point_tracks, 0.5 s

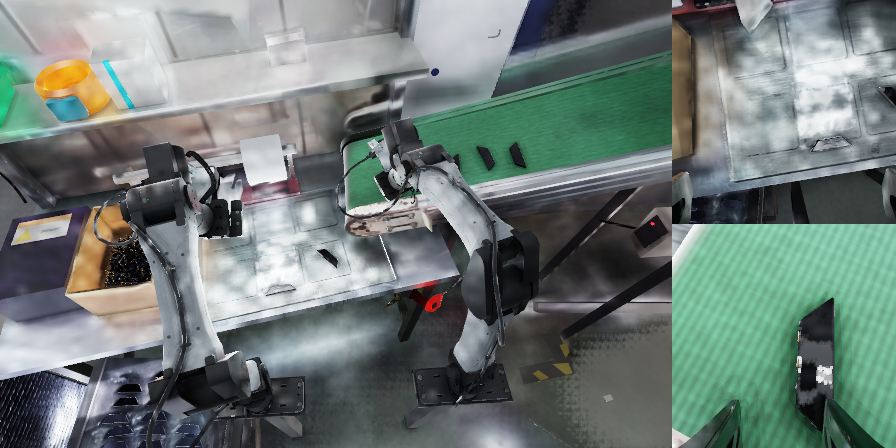R 141 -101 919, -5 2 100, 86 -51 5, 43. L -244 1 735, -2 11 99, 100 -8 3, 98. Camera 917, -2 -55 -83
0: (404.4, 175.5, 0.800)
1: (382.2, 189.4, 0.918)
2: (403.8, 176.5, 0.921)
10: (190.5, 216.9, 0.616)
11: (242.7, 222.2, 0.737)
12: (182.4, 226.9, 0.733)

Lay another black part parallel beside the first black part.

0: (406.6, 167.7, 0.782)
1: (383.8, 178.5, 0.902)
2: (406.4, 165.6, 0.902)
